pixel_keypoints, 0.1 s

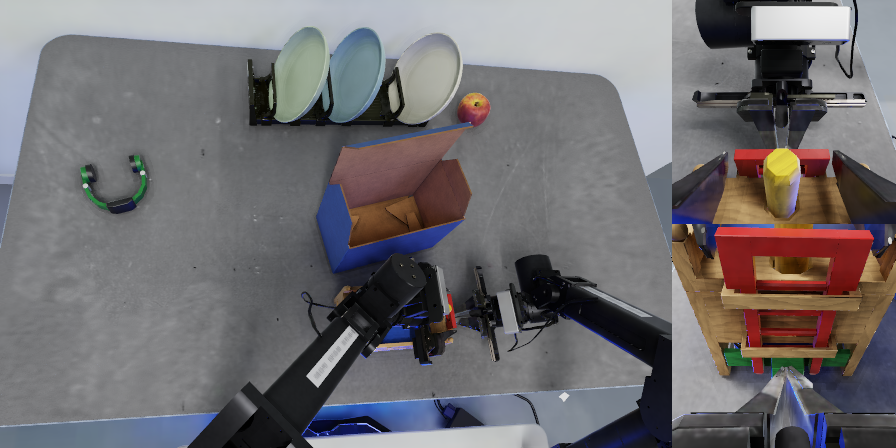R 205 178 871, -95 18 26, -9 -94 34, 0. L 188 149 793, 77 15 62, 9 93 -34, 67. Camera 860, 17 -35 -92

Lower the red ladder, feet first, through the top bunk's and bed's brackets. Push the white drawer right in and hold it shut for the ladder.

R674627500609648500607633500 L561625497613668498605593498
